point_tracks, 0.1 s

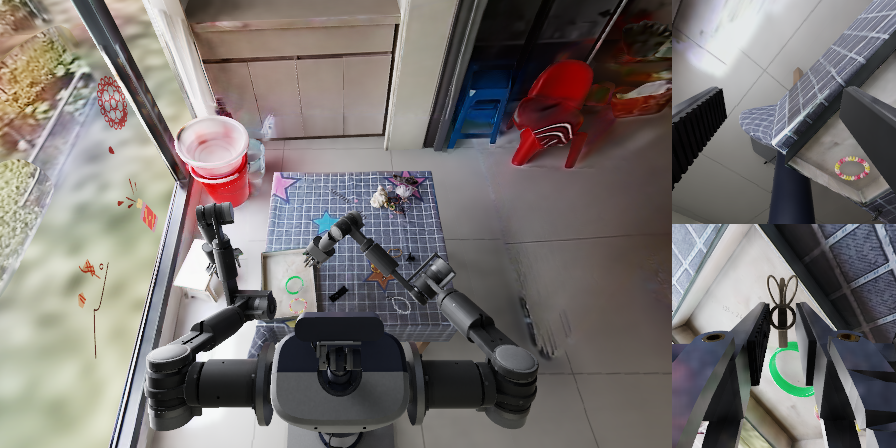R -109 154 1487, -35 39 85, 76 65 2, 18. L -398 180 1375, 2 62 78, 76 -53 39, 74. Camera 1401, -1 -55 -84
0: (318.1, 252.6, 1.385)
1: (305.3, 259.2, 1.487)
2: (312.5, 265.3, 1.487)
10: (220.7, 254.3, 1.280)
11: (240.2, 264.9, 1.393)
12: (218.3, 279.5, 1.356)

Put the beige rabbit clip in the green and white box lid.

0: (313.6, 255.2, 1.408)
1: (301.5, 260.9, 1.510)
2: (304.7, 264.6, 1.510)
10: (220.7, 254.3, 1.280)
11: (240.1, 265.0, 1.393)
12: (218.4, 279.4, 1.356)
